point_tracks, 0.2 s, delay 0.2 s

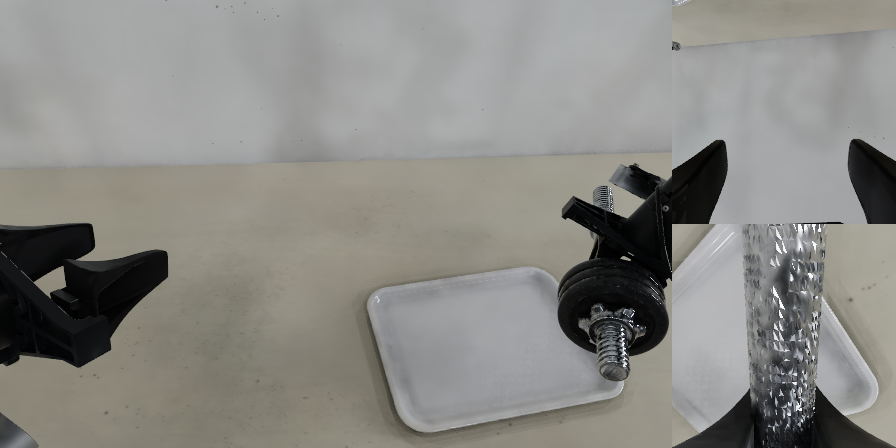R 288 74 508, -34 72 61, 85 52 -14, 21. L -162 23 327, 49 -27 83, -87 -23 44, 74. Camera 487, -2 -75 -66
0: (680.8, 211.3, 0.435)
1: (577.7, 280.6, 0.511)
2: (611.7, 300.4, 0.505)
10: (-106.3, 336.2, 0.227)
11: (69.9, 240.1, 0.347)
12: (156.2, 274.8, 0.306)

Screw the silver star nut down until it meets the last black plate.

0: (702.1, 210.1, 0.452)
1: (636.3, 292.6, 0.527)
2: (654.1, 294.5, 0.526)
10: (-112.0, 346.8, 0.229)
11: (62.3, 249.5, 0.350)
12: (149.9, 283.8, 0.310)
